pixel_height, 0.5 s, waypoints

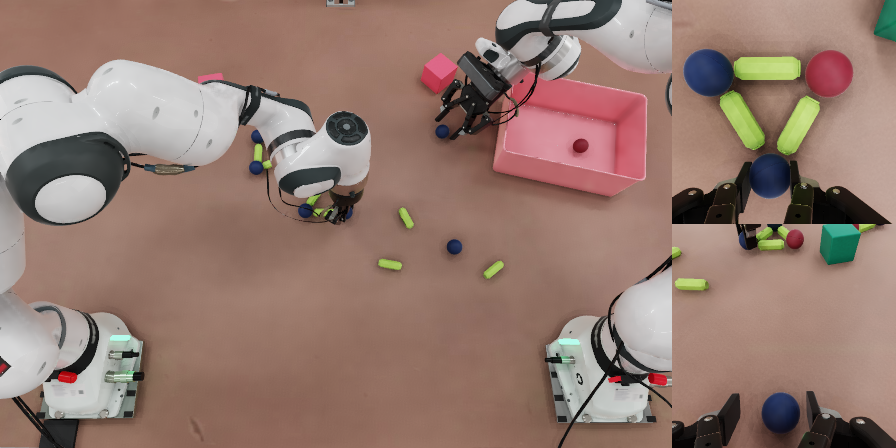R 270 991 638, -59 72 -35, -50 1 86, 60. L 18 1008 420, 0 100 0, 52 0 85, 35. Camera 1032, 0 93 36, 100 0 0

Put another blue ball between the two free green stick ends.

R443130024500499502501 L345212021500500500471
